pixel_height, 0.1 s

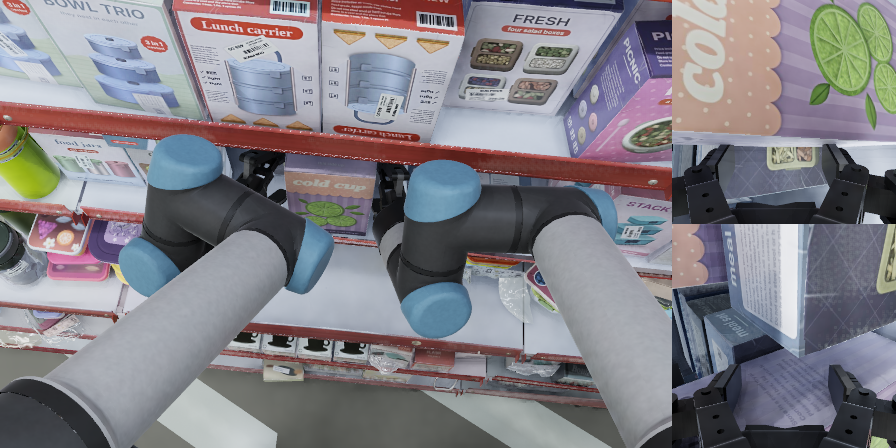R 83 830 400, -16 56 81, -6 82 -57, 60. L -68 834 417, 49 53 69, -6 81 -58, 60. Camera 1291, 2 93 38, 100 -2 0

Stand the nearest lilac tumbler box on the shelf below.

R379181474501500500501 L285172470500501499500
